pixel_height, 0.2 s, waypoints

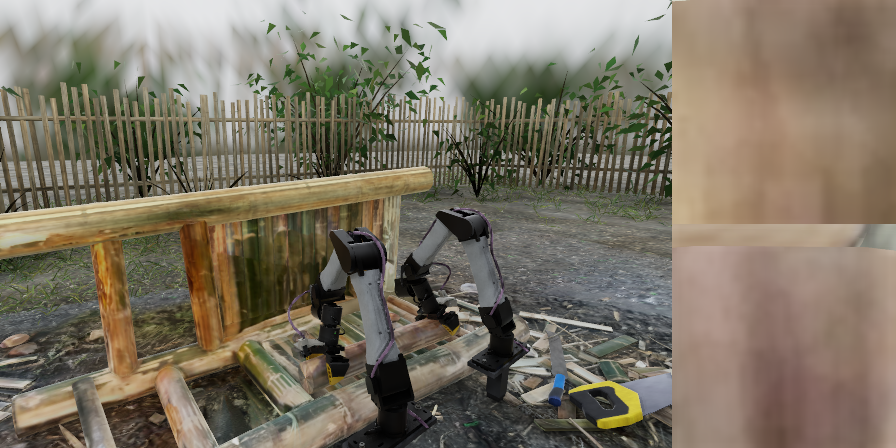R 359 645 1200, 44 90 -8, 51 -32 -80, 94. L -35 643 944, -14 93 -34, -54 22 81, 94. Camera 781, 0 22 97, 100 0 0

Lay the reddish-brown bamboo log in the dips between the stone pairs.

R439312198508500506466 L321353196509499506466
